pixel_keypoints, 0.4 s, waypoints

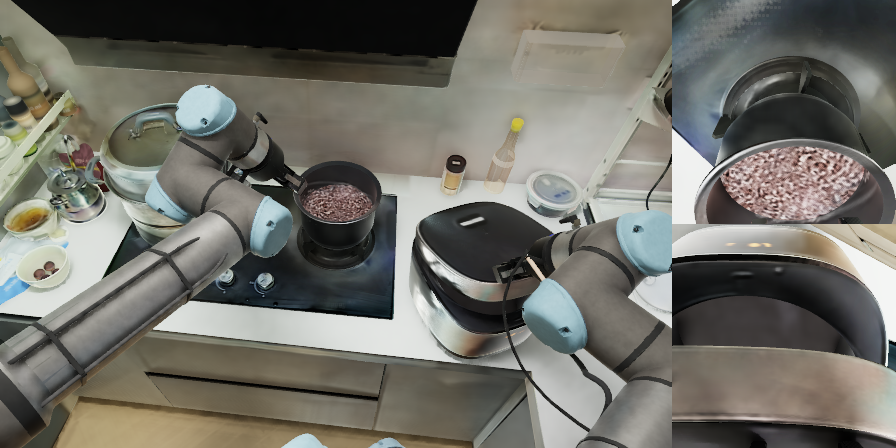R 310 80 808, -17 19 97, -94 26 -21, 38. L -87 -82 914, 33 25 91, -76 -50 41, 38. Camera 929, 0 -64 -77

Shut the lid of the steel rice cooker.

R711585526682586521658598523 L430407500448432499467449501
